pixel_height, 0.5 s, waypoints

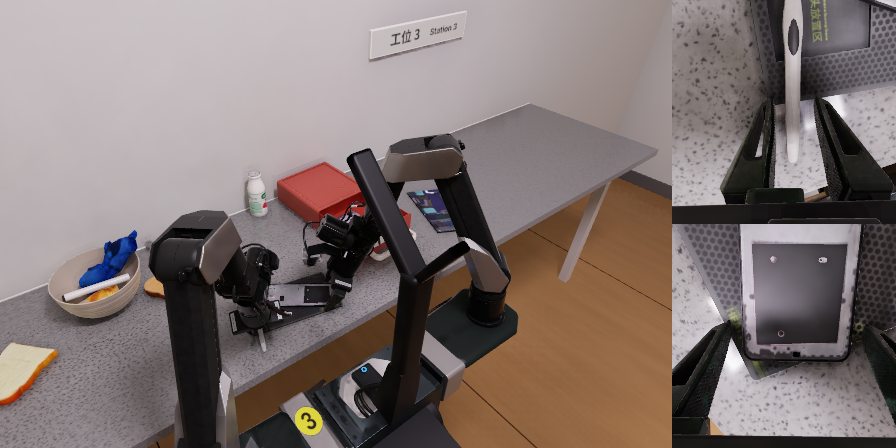R -21 780 767, -43 90 -1, -2 0 100, 89. L -168 776 649, -3 94 35, 95 -8 29, 31. Camera 800, 0 60 80, 100 0 0

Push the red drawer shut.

R328290024500500502501 L260329023499500500501
